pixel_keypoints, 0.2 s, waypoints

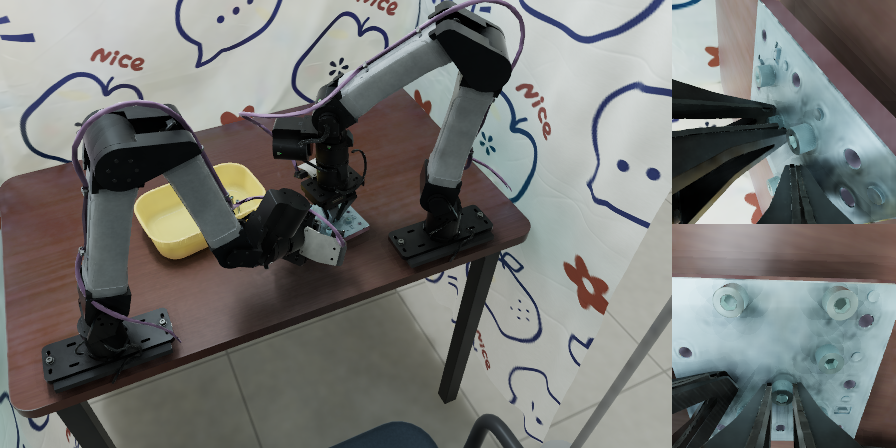R -5 -15 1112, 1 70 71, 81 -42 40, 11. L -39 1 1103, 44 -21 88, -23 92 33, 0. Camera 828, 0 -70 -71

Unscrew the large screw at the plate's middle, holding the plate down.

R496415497496493497499482498 L446526503476514504479499504
